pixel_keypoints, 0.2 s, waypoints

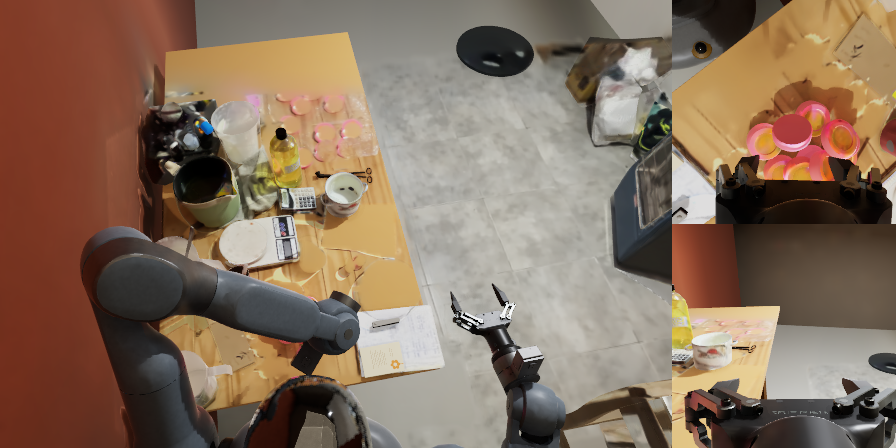R 322 151 1036, -21 -69 69, 98 -16 14, 103. L -64 250 1041, -19 24 95, -84 -53 -3, 72. Camera 1146, 1 -50 -87

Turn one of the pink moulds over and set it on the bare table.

L480658506457645506486672505
